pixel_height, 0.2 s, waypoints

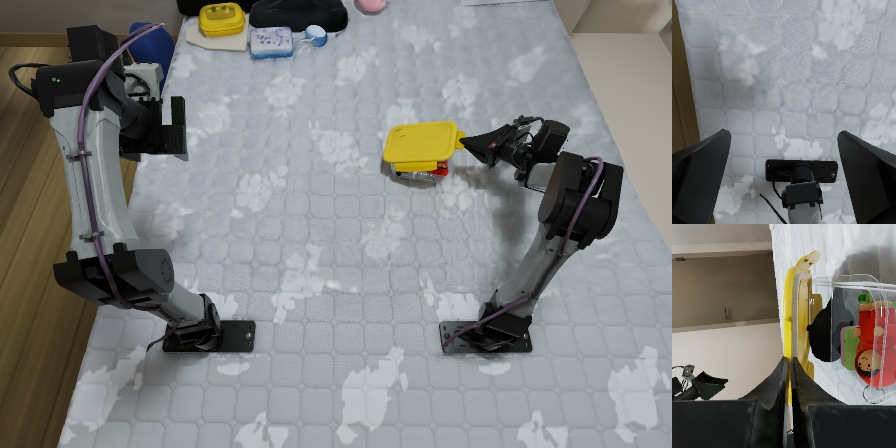R 342 759 639, -67 20 72, 19 98 -9, 2. L -327 576 449, -2 89 46, 100 1 2, 87. Camera 889, 1 89 46, 100 -1 0

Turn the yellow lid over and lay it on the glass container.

R466148107504496507498 L160154313
